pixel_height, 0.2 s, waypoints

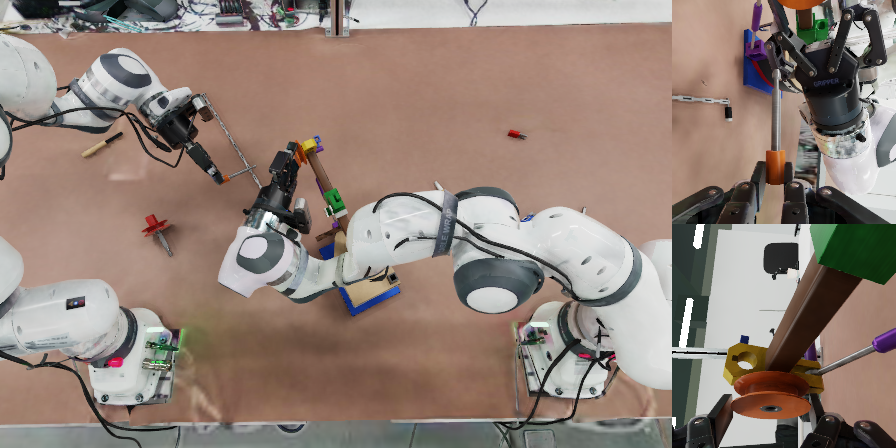R -105 833 480, 32 7 95, 5 100 -8, 64. L -286 851 425, 63 38 -68, 17 -92 -36, 15. Camera 1042, -1 94 34, 100 1 0

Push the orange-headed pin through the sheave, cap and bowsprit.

R295154209500500500459 L231177194480499494485
